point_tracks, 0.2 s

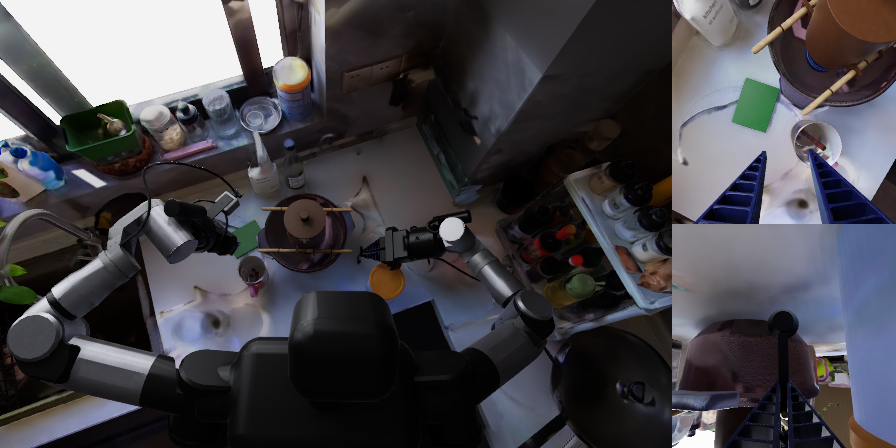R 80 88 1213, -81 20 55, 0 94 -34, 8. L -267 38 1068, 26 6 96, 79 55 -25, 40. Camera 1263, 2 -34 -94
0: (400.0, 247.2, 1.147)
1: (363.2, 249.4, 1.218)
2: (363.4, 258.7, 1.208)
10: (206.3, 237.3, 0.952)
11: (241.0, 245.4, 1.061)
12: (223.9, 232.2, 1.076)

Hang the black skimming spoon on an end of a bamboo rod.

0: (400.2, 246.8, 1.147)
1: (363.3, 250.5, 1.217)
2: (363.5, 257.1, 1.210)
10: (206.3, 237.4, 0.953)
11: (241.1, 245.4, 1.061)
12: (223.9, 232.2, 1.076)
